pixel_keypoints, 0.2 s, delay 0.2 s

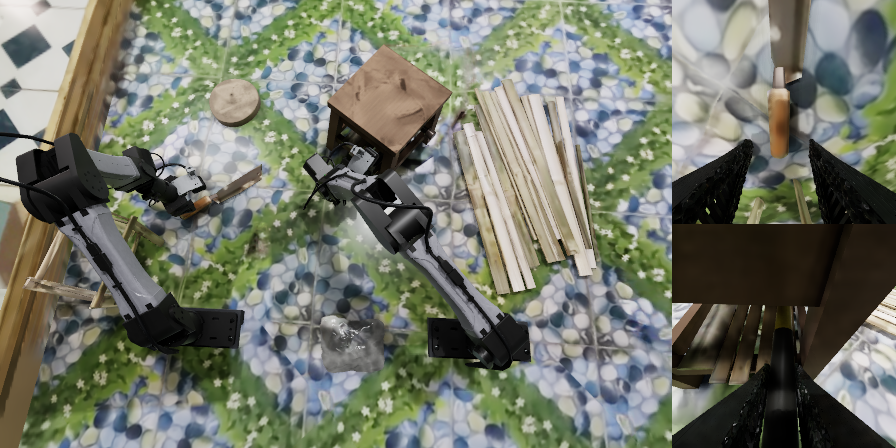R 102 -176 931, 63 -48 61, 72 66 -23, 29. L -472 -70 975, 11 18 98, 56 80 -21, 61. Camera 1005, -2 -22 -97

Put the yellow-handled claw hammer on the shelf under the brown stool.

R507434506526409508531415517 L328451500357480501348455499
